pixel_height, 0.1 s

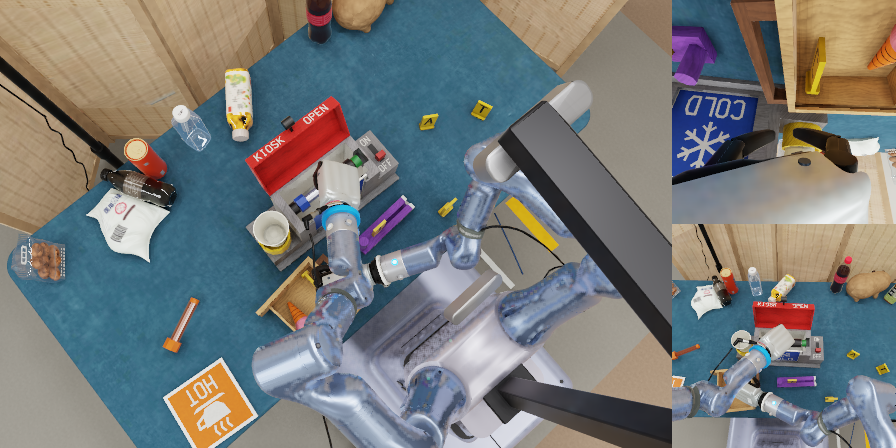R -18 1177 155, -45 70 56, -73 8 -68, 18, tips -2 81 128, 0 122 134, -11 89 83, -29 88 80, -49 93 78. L 12 1081 299, 0 100 1, 7 -1 100, 34, tips 8 67 134, 10 123 141, 16 85 84, 33 86 78, 51 92 73. Camera 1292, 1 98 22, 100 -1 0

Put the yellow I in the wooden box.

R337267109489507501507t500500500i500500500 L339196211500500500507t500501500i500499500r500500500
